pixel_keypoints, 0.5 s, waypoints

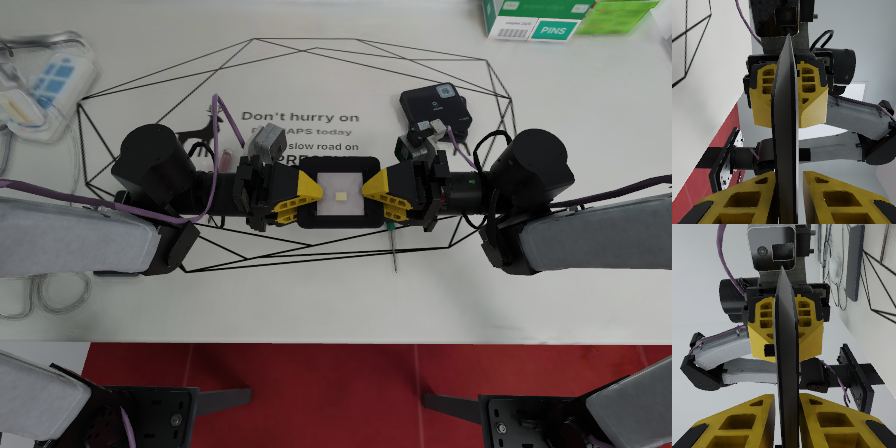R 45 -39 448, -100 0 -2, -1 45 89, 12. L -29 -35 446, 100 3 0, 1 -44 -90, 12. Camera 555, 0 -41 -91

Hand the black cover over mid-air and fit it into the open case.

R626452501535447513534460490 L385457499478454511478466487
